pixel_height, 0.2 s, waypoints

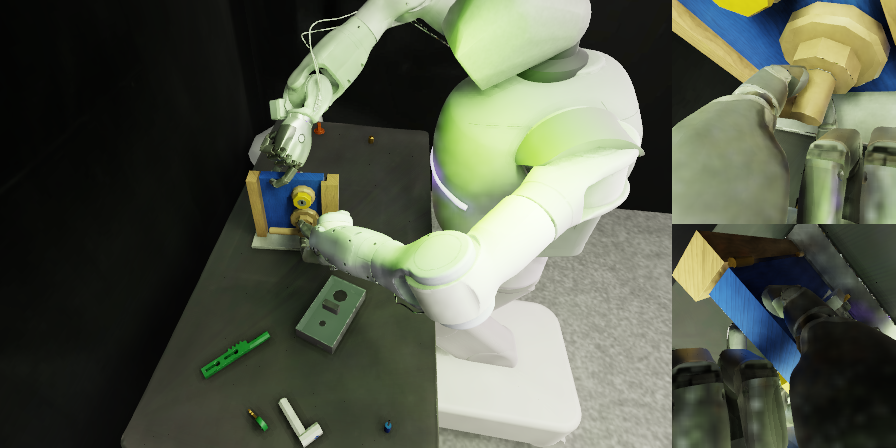R -157 615 770, -65 76 -2, 7 9 99, 26, tips -50 -73 198, -48 -108 198, -29 -73 101, -9 -76 96, 11 -84 87. L -90 744 710, -32 12 94, 15 99 -7, 17, tips -42 84 193, -44 112 194, -23 80 98, -2 81 92, 15 86 84. Camera 826, 0 72 70, 100 0 0

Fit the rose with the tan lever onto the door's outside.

R273175211500500500516t500500500i500500500 L302227082500500500483t500499500i500499500m500500500
